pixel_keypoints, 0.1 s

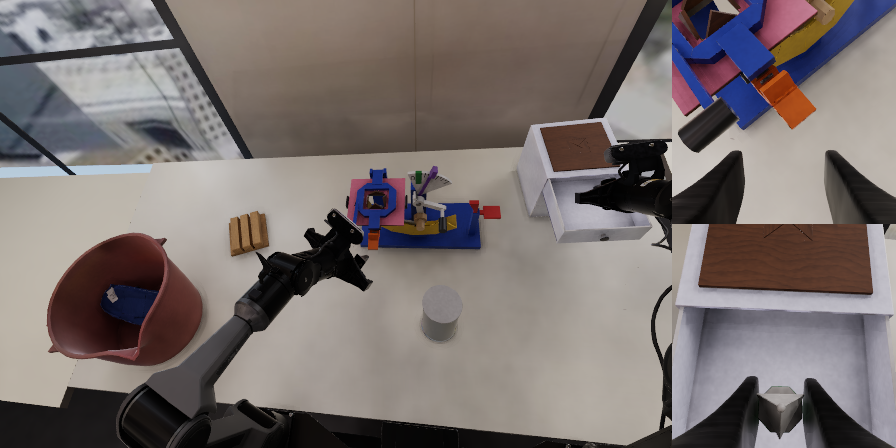R 530 -65 742, 15 -15 98, 98 -8 -17, 21. L 39 59 786, 51 -8 86, 71 61 -36, 45. Camera 892, -18 -51 -84

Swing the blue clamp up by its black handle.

R807458500763451498774450502 L480562505523554506500517496
